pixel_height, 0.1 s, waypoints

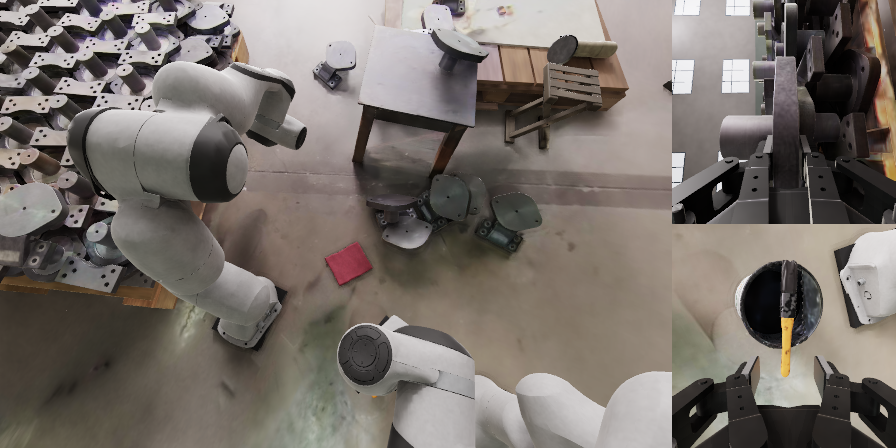R 107 682 -105, 23 95 -21, 70 -31 -65, 47. L -379 671 672, -84 7 53, 6 100 -4, 19. Camera 960, 0 94 34, 100 0 0

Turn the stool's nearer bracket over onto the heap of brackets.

R386373278500499500499 L207098285499496505481
